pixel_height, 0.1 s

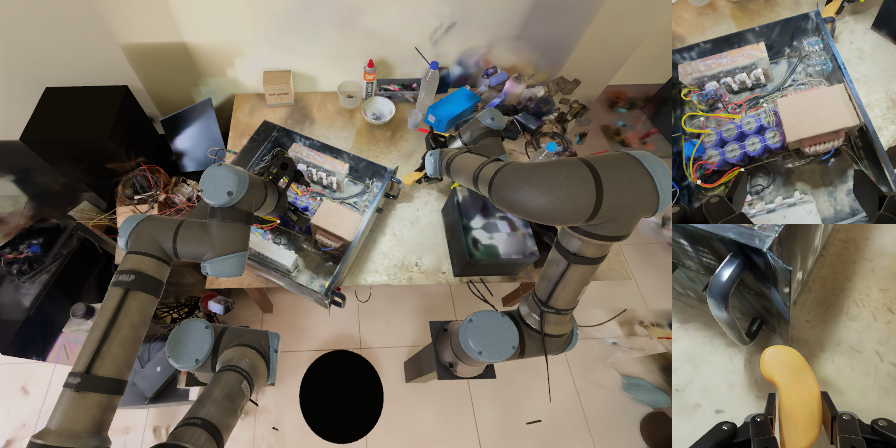R 278 999 713, -50 87 0, 1 1 100, 40. L -115 758 448, 26 89 38, 74 7 -67, 87. Camera 1075, -1 88 47, 100 1 0

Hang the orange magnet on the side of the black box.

R419175079500500500469 L293207317500500500501
